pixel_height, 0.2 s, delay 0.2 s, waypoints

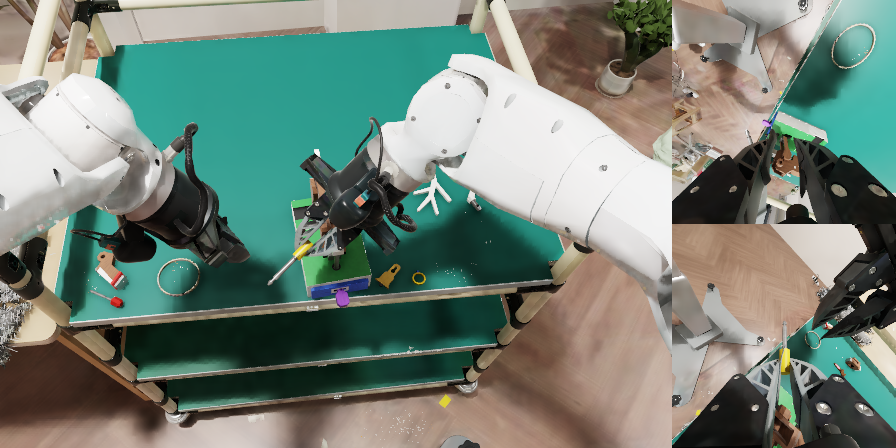R -38 592 313, -62 75 -24, -70 -40 59, 12. L -116 582 317, 44 89 9, -53 19 83, 24. Camera 746, 1 86 51, 100 -1 0

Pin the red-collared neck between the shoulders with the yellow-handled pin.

R323265159493502501488 L231244165501507508501
